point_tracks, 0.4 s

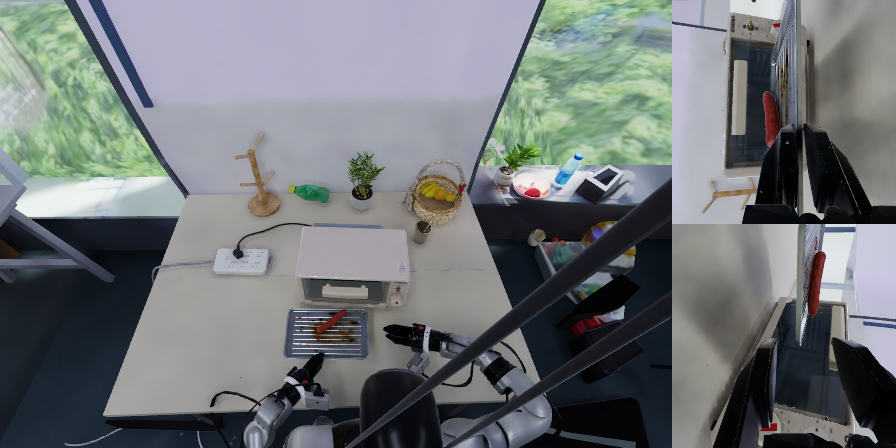R 135 281 871, -92 -5 39, -27 -64 -72, 39. L -37 334 848, 60 -48 64, 0 80 60, 7. Camera 976, -2 -62 -78
0: (436.8, 341.7, 0.824)
1: (390.3, 337.6, 0.892)
2: (386.7, 328.2, 0.850)
10: (288.3, 396.0, 0.771)
11: (321.4, 360.4, 0.856)
12: (321.1, 354.3, 0.840)

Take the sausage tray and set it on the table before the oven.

0: (437.5, 343.6, 0.832)
1: (391.1, 341.8, 0.895)
2: (387.3, 333.9, 0.854)
10: (293.0, 397.4, 0.776)
11: (325.6, 361.3, 0.859)
12: (325.4, 356.8, 0.847)
